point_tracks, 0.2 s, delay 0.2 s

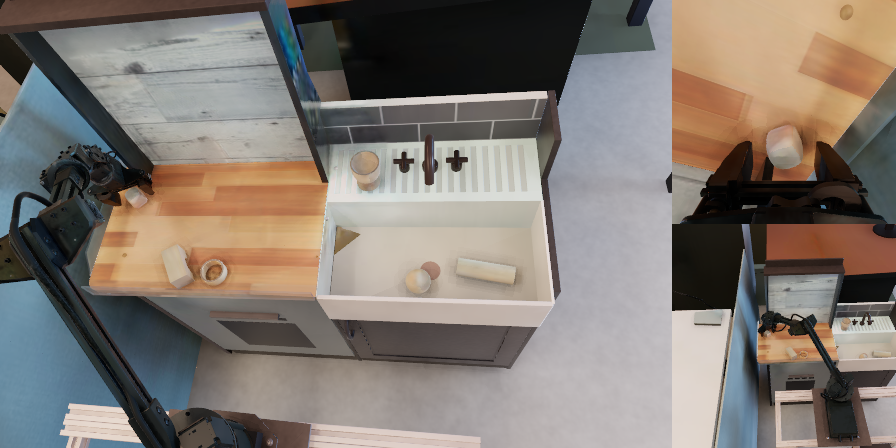R -359 -56 872, 10 23 97, -94 33 2, 55. Camera 793, -18 -45 -87
0: (92.5, 169.4, 0.756)
1: (151.9, 185.1, 0.871)
2: (111.9, 199.4, 0.873)

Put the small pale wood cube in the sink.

0: (94.9, 172.1, 0.761)
1: (143.0, 190.8, 0.877)
2: (123.9, 197.7, 0.878)
